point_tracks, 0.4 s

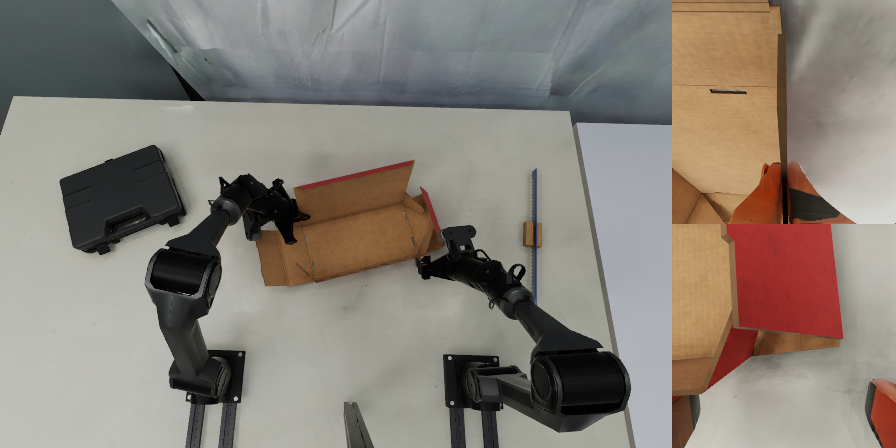R 249 88 944, -24 -8 97, 97 -9 23, 94. L -80 -19 957, 59 16 79, -24 -90 36, 2. Camera 971, 0 -31 -95
0: (465.4, 269.6, 0.828)
1: (416.3, 262.6, 0.931)
2: (458.8, 257.5, 0.957)
10: (268.2, 207.0, 0.863)
11: (302.7, 212.4, 0.961)
12: (304.6, 220.4, 0.953)

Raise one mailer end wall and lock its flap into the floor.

0: (470.2, 259.7, 0.836)
1: (417.8, 258.2, 0.931)
2: (456.8, 246.2, 0.967)
10: (270.0, 208.2, 0.862)
11: (304.9, 215.3, 0.959)
12: (306.1, 222.7, 0.952)
